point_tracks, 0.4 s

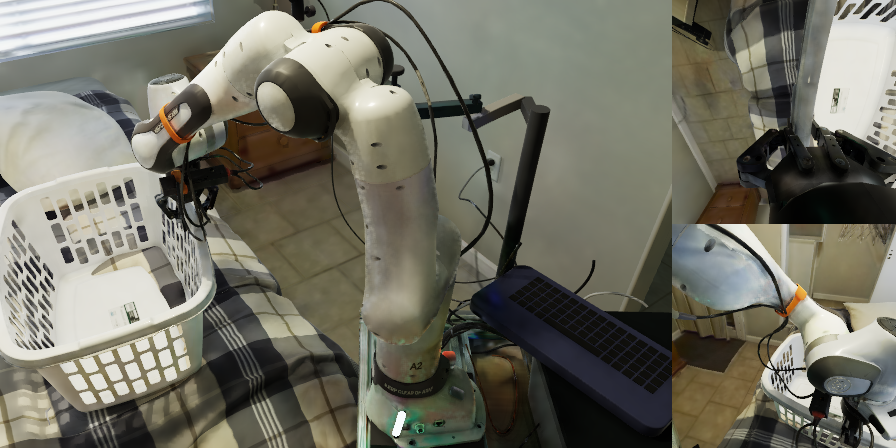R -325 -1 1315, 0 80 60, -91 25 -34, 32. Camera 980, 0 -80 -60
0: (184.2, 178.4, 1.243)
1: (203.8, 220.5, 1.324)
2: (181.0, 226.3, 1.306)

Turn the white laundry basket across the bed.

0: (184.3, 177.9, 1.245)
1: (197.3, 221.7, 1.320)
2: (188.5, 224.0, 1.313)
